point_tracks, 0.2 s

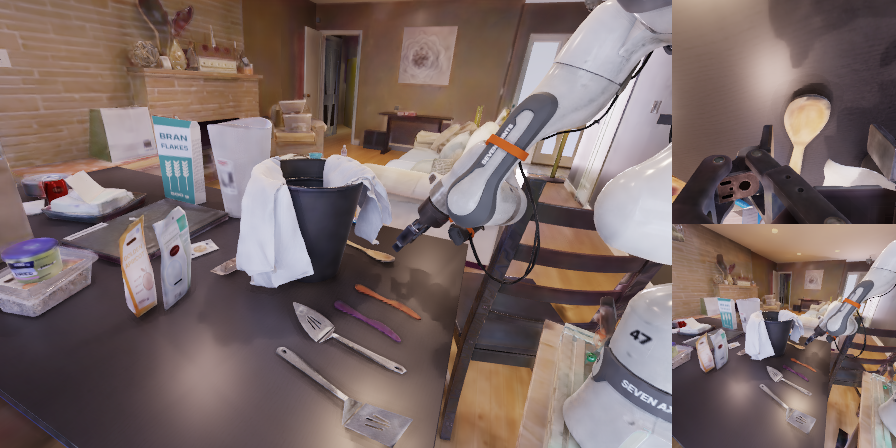R 185 56 896, -44 63 64, -64 28 -71, 71. Camera 480, 5 -91 -41
0: (430.1, 216.3, 0.819)
1: (410.7, 239.1, 0.929)
2: (394.4, 249.7, 0.864)

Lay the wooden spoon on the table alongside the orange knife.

0: (424.8, 220.7, 0.842)
1: (404.6, 241.5, 0.951)
2: (388.6, 251.3, 0.886)
